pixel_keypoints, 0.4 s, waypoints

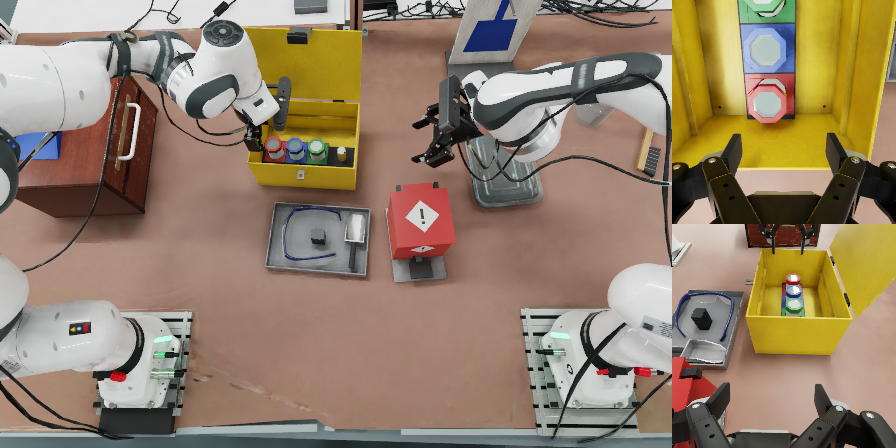R 188 -194 973, -67 18 73, 9 -95 31, 88. L -190 -226 1035, 3 31 95, -9 95 -30, 74. Camera 1038, -5 -32 -95

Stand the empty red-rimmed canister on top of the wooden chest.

R621355500576409501578354499 L427336565435399556439351558
